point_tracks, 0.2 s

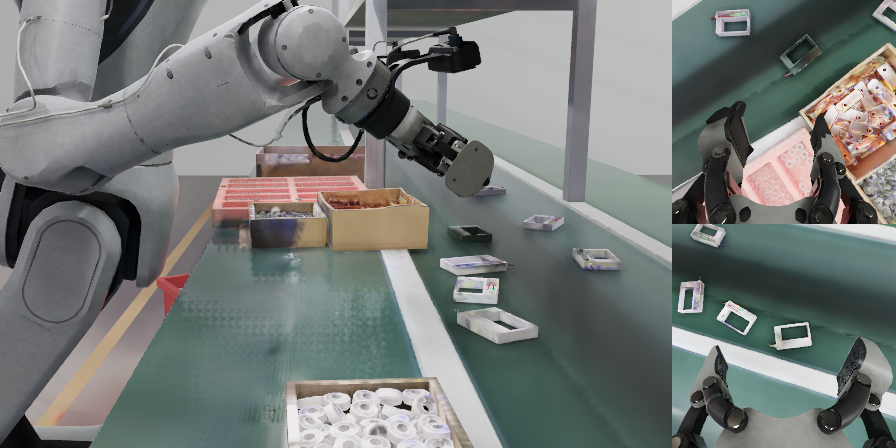R 147 -55 948, 76 54 37, 31 20 -93, 121. L 121 -178 1566, 63 76 -15, -50 25 -83, 63. Camera 309, 0 -98 -19
0: (387.6, 114.7, 0.904)
1: (437.7, 167.9, 1.013)
2: (493.4, 185.5, 0.882)
10: (359.5, 84.8, 1.584)
11: (389.9, 134.4, 1.532)
12: (408.7, 127.7, 1.601)

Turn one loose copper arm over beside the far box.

10: (362.3, 88.3, 1.563)
11: (387.6, 143.5, 1.529)
12: (403.7, 137.7, 1.565)
